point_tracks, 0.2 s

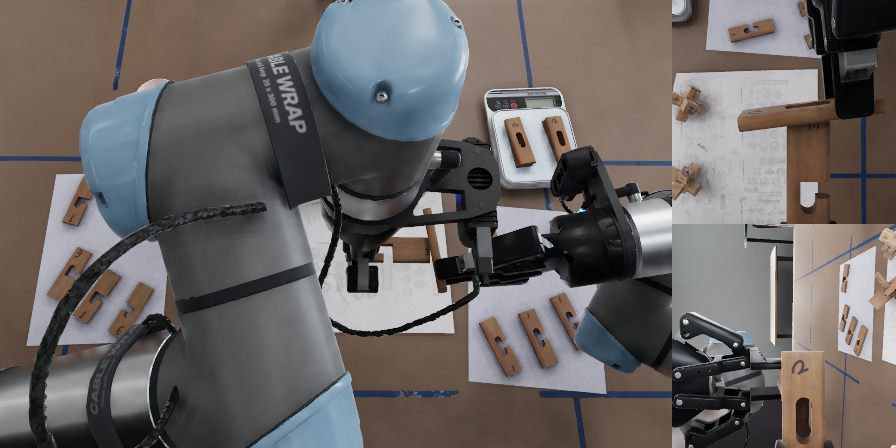R 119 50 531, -97 19 16, 22 34 92, 28. L 23 25 534, -1 35 94, -1 94 -35, 28. Camera 809, 1 -34 -94
0: (565.3, 251.2, 0.512)
1: (447.4, 265.5, 0.509)
2: (448.0, 276.8, 0.553)
10: (364.8, 203.8, 0.421)
11: (358.0, 268.9, 0.525)
12: (357.7, 226.0, 0.542)

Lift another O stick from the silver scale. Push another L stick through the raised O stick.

0: (559.4, 260.9, 0.522)
1: (444.3, 271.0, 0.524)
2: (443.0, 276.1, 0.543)
10: (365.0, 203.6, 0.421)
11: (358.3, 256.0, 0.530)
12: (358.2, 238.1, 0.537)
